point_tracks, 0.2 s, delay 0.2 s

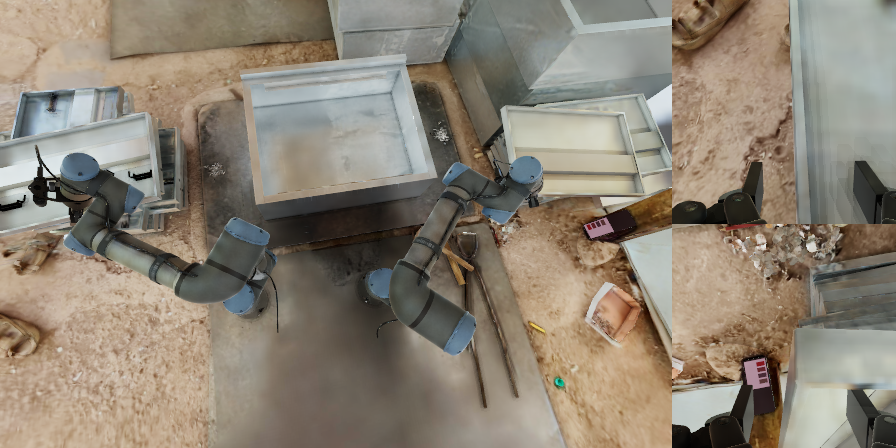R 692 -112 1050, 57 12 81, -9 -97 21, 57. L -861 -34 974, -64 38 66, -26 -92 28, 56. Camera 1374, 5 -31 -95
0: (529.3, 184.8, 0.953)
1: (533.2, 203.0, 1.042)
2: (528.3, 182.4, 1.058)
10: (77.0, 197.6, 0.894)
11: (74.7, 203.1, 0.984)
12: (75.0, 224.3, 0.963)

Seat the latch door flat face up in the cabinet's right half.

0: (532.1, 186.9, 0.952)
1: (534.8, 203.3, 1.045)
2: (531.3, 182.3, 1.055)
10: (77.5, 199.9, 0.894)
11: (74.6, 203.2, 0.984)
12: (76.2, 225.1, 0.967)
